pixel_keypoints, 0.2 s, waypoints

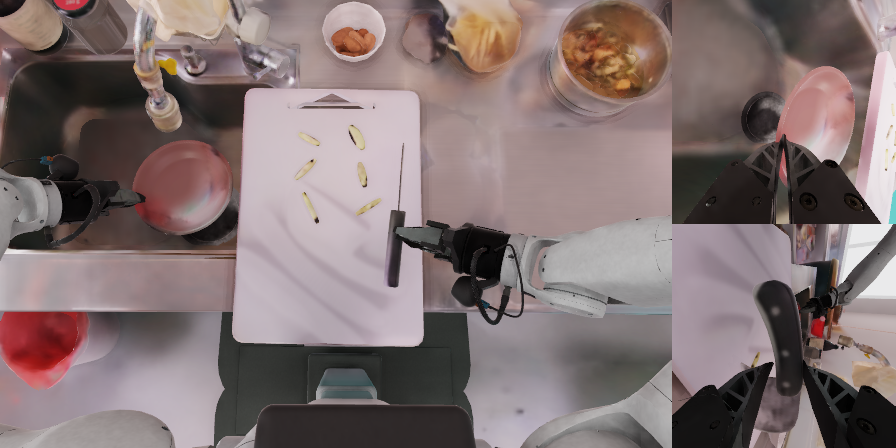R 99 17 766, -86 -20 46, -41 -26 -88, 37. L -365 -48 906, 52 -9 85, 79 -32 -52, 3. Camera 861, -1 -21 -98

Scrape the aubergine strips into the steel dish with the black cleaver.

R639544506564521482560516524 L241466500307459502301464498
